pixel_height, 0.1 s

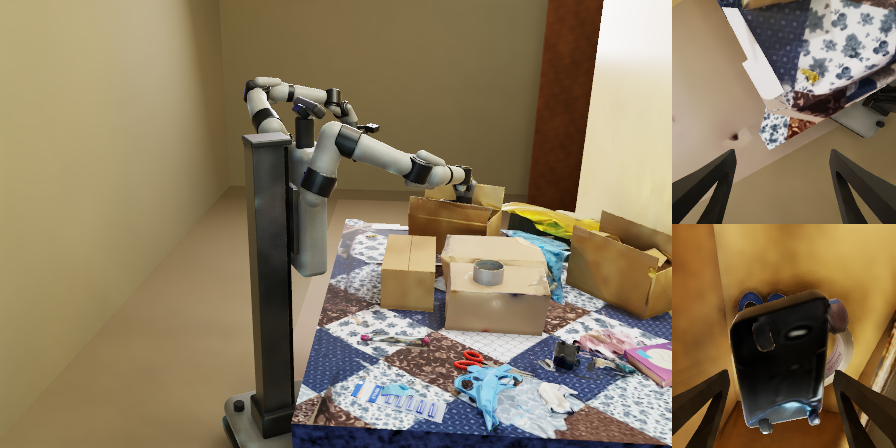R 443 803 2117, -1 100 -1, 39 1 92, 79. L 93 596 2374, 29 94 -20, -59 1 -81, 70. Base. Camera 878, 0 34 94, 100 0 0

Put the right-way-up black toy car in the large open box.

R461232075501500500504 L360157282500500500501 B500500500
